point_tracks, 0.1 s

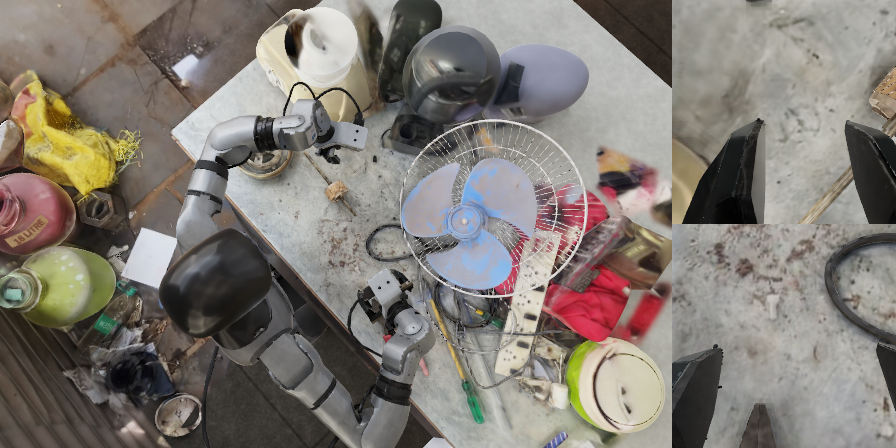R 90 130 867, -33 -40 86, 84 -54 7, 79. L 7 -162 904, 34 25 91, -22 96 -18, 40. Camera 938, -1 -14 -99
0: (402.5, 316.0, 0.765)
1: (357.9, 295.6, 0.864)
2: (395.5, 271.0, 0.871)
10: (319.4, 128.7, 0.796)
11: (336.4, 165.3, 0.899)
12: (342.0, 141.3, 0.910)

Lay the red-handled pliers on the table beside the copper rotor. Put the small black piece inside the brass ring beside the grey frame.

0: (411.6, 335.1, 0.751)
1: (365.8, 310.9, 0.850)
2: (404.5, 286.0, 0.855)
10: (333.2, 128.2, 0.796)
11: (352.2, 163.9, 0.897)
12: (357.2, 140.1, 0.907)
